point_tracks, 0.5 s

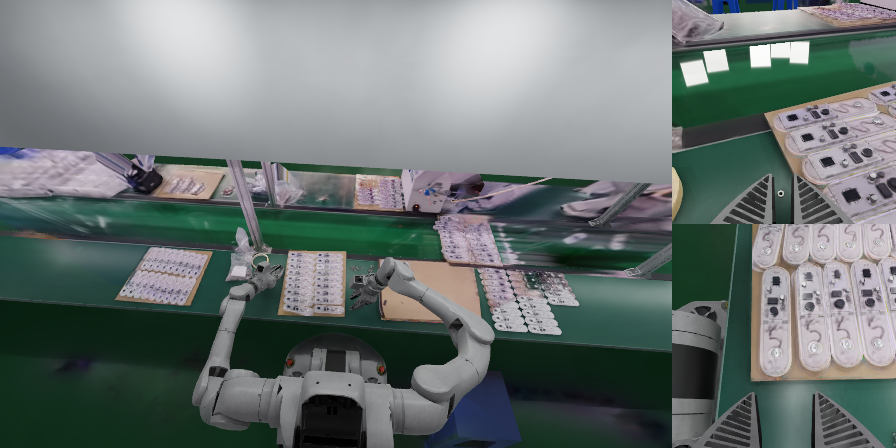R 75 358 1256, -42 58 70, 5 -75 66, 44. L -284 225 1422, 34 -22 92, 91 32 -26, 13. Camera 1255, 2 -65 -76
0: (365.6, 292.2, 1.172)
1: (352.4, 309.7, 1.235)
2: (352.5, 296.6, 1.276)
10: (267.4, 277.0, 1.312)
11: (283.4, 268.9, 1.417)
12: (277.8, 266.6, 1.426)

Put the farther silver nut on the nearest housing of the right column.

0: (365.5, 292.1, 1.172)
1: (352.4, 309.8, 1.234)
2: (352.5, 296.4, 1.277)
10: (268.3, 276.6, 1.323)
11: (284.1, 268.5, 1.429)
12: (278.3, 266.1, 1.438)
